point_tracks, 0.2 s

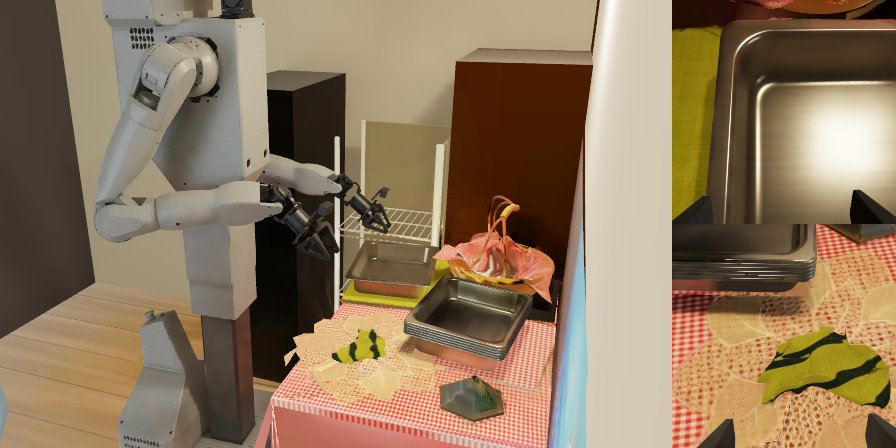R -14 78 1715, 71 70 -11, -44 32 -84, 59. L 172 13 2170, 74 67 2, -27 32 -91, 59. Base. Camera 900, 0 -94 -34
0: (299.4, 221.8, 1.728)
1: (337.1, 247.7, 1.748)
2: (324.0, 258.0, 1.681)
10: (360.3, 204.0, 2.168)
11: (383.9, 231.5, 2.134)
12: (388.5, 224.1, 2.206)
base: (0.000, 0.000, 0.000)

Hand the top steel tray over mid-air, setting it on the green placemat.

0: (299.5, 221.7, 1.727)
1: (337.2, 247.6, 1.748)
2: (324.0, 258.1, 1.681)
10: (360.4, 203.9, 2.169)
11: (384.1, 231.5, 2.135)
12: (388.6, 223.8, 2.208)
